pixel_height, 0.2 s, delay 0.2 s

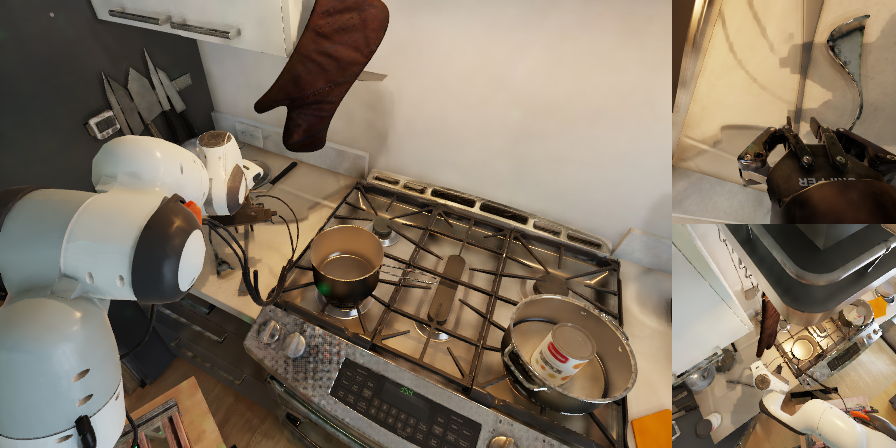R -269 741 744, -3 98 20, -98 0 -17, 38. Camera 788, 0 70 71, 100 1 0

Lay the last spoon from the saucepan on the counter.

R220221137498500500499
